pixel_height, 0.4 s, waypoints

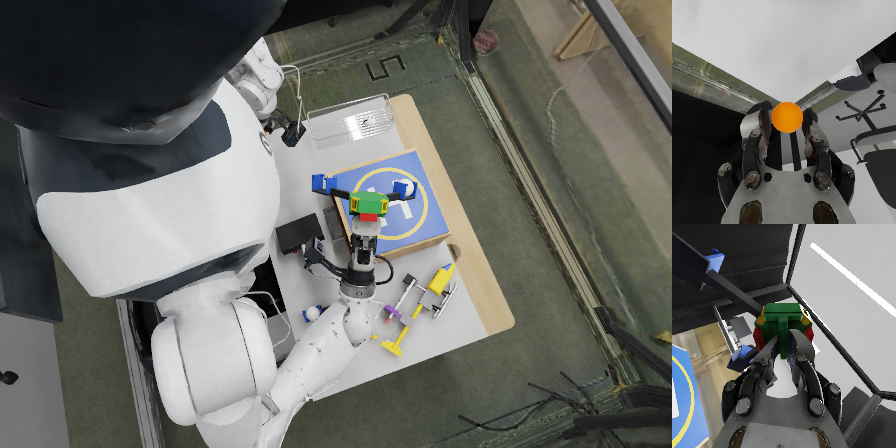R 60 728 220, 7 -57 82, 0 -82 -57, 10. L -225 976 537, -21 98 1, -46 -9 -88, 40. Camera 1072, 0 96 27, 100 0 0

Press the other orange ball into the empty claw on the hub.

R366214345500500500490 L284142203447510487460
